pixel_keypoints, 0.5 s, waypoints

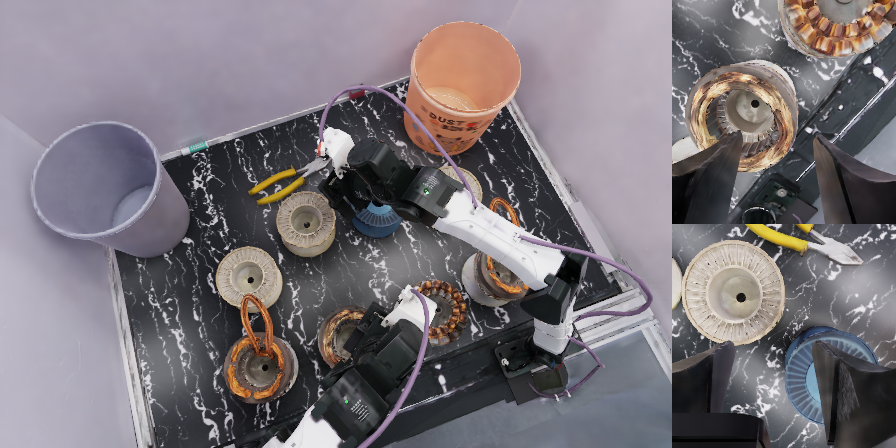R 9 -70 887, -62 -17 77, 55 -79 26, 59. L 82 213 781, 30 -19 94, 83 53 -16, 56. Camera 1045, 0 -31 -95

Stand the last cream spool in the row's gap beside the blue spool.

R545459499493474499516425501 L528736482564705484525665487
